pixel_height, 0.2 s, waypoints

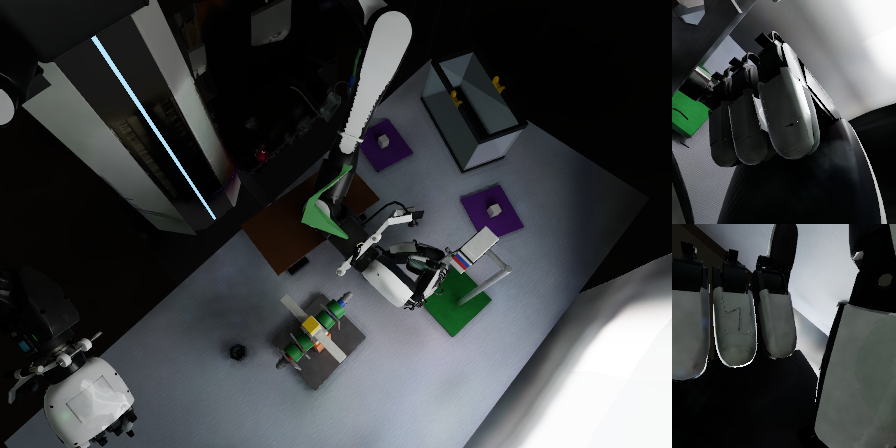R -364 728 -29, 8 99 7, -62 -1 78, 45, tips 39 103 69, 40 33 75, 23 74 8, 39 72 -5, 53 72 -17. L 190 746 213, 72 65 25, 33 0 -95, 1, tips 32 -87 67, 31 -58 69, 19 -74 9, 32 -73 -5, 47 -73 -20. Camera 857, 0 93 36, 100 0 0

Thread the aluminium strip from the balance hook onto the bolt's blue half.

R103409129500500500505t500499500i500500500 L437258113499500500499t500500500i500500500
